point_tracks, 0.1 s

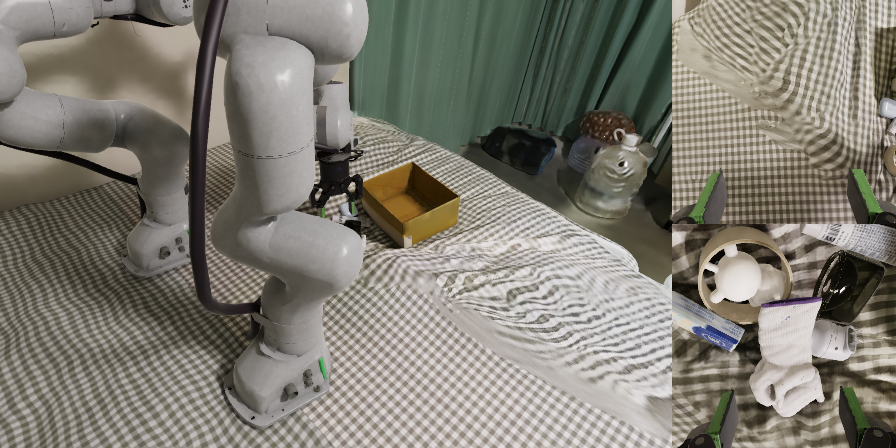R 3 -26 1154, 5 85 52, 95 -21 24, 75. L -207 -433 1171, 37 45 81, 65 50 -57, 87. Camera 808, -1 -78 -63
0: (334.8, 173.4, 1.091)
1: (320.2, 218.0, 1.142)
2: (353.9, 210.9, 1.165)
10: (234.9, 28.2, 1.073)
11: (270.8, 70.3, 1.140)
12: (249.1, 58.7, 1.201)

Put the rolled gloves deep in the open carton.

0: (334.3, 179.5, 1.100)
1: (320.5, 223.5, 1.152)
2: (354.0, 215.9, 1.174)
